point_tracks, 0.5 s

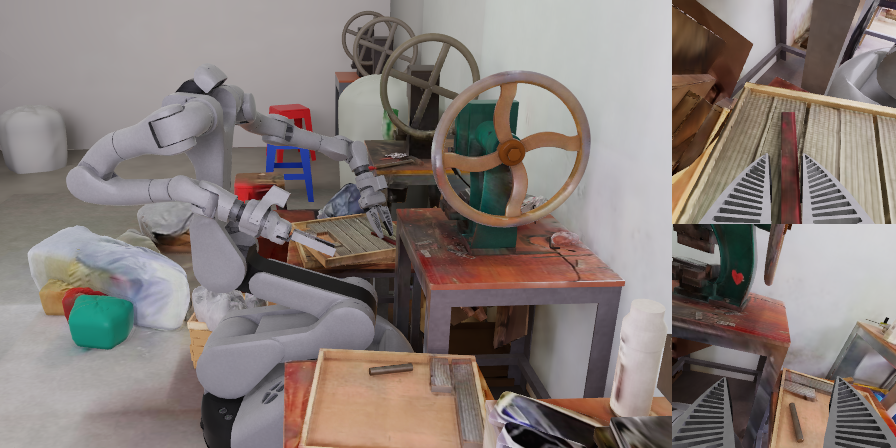R -13 63 1641, 92 38 4, 2 6 -100, 119. L 185 35 2404, 34 92 -19, -83 19 -53, 35. Camera 915, 0 -94 -34
0: (287.1, 230.9, 1.636)
1: (330.5, 246.4, 1.710)
2: (331.1, 251.7, 1.571)
10: (374.4, 203.8, 2.427)
11: (379.7, 234.8, 2.389)
12: (391.4, 231.8, 2.419)

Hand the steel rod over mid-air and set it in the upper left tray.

0: (287.1, 230.9, 1.636)
1: (330.5, 246.3, 1.711)
2: (331.1, 251.7, 1.571)
10: (374.2, 196.8, 2.418)
11: (379.3, 228.0, 2.381)
12: (391.1, 225.1, 2.411)
